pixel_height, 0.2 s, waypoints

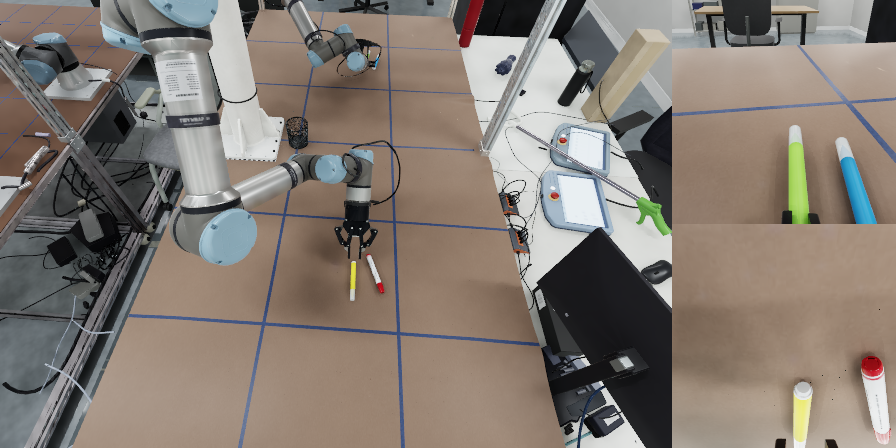R 66 949 545, -5 73 -69, 100 0 -7, 31. L 156 985 1703, 22 50 84, 97 -1 -25, 15. Camera 1010, 1 82 57, 100 -1 0

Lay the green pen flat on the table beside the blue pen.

R354255061500500500499 L365064020500500500515
